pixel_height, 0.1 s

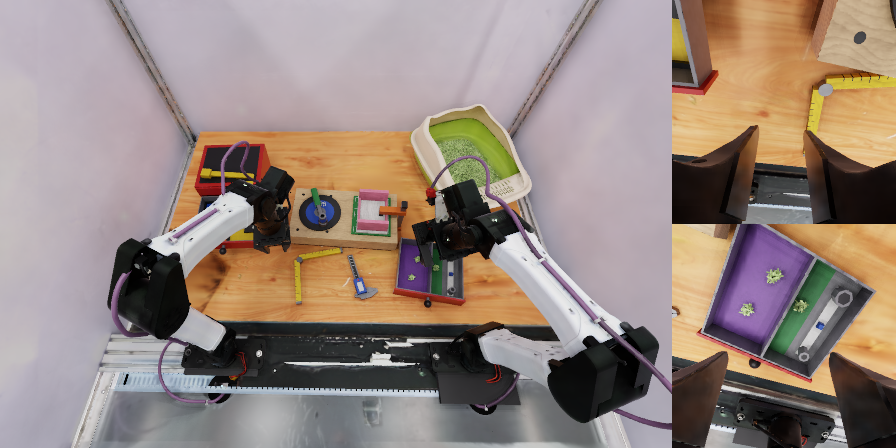R 244 717 331, -11 91 39, 96 0 29, 86. L -172 756 372, -3 98 22, 99 1 12, 40. Camera 854, -1 86 50, 100 2 0

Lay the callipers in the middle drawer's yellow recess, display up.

R440254137500500500501 L292253086502492502506
